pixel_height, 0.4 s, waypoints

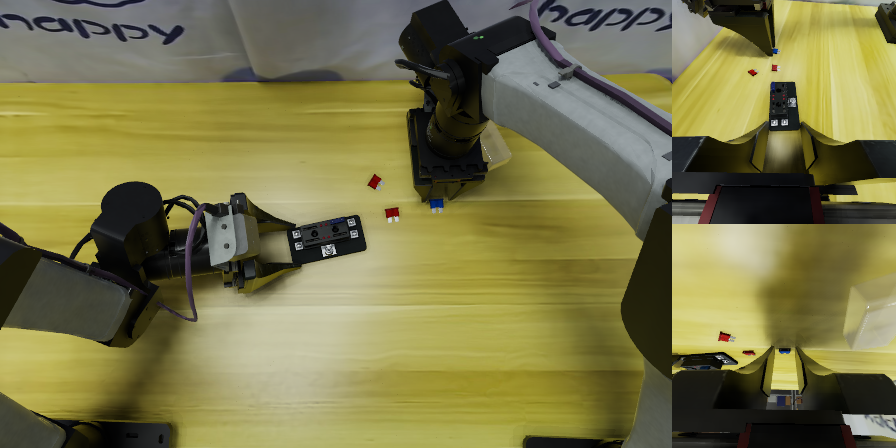R 131 616 194, -1 100 -2, 100 1 6, 32. L -67 612 116, 96 24 17, 18 0 -98, 50. Camera 629, -1 97 23, 100 1 0

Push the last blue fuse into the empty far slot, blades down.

R437192009498499499473 L289244016500497501485
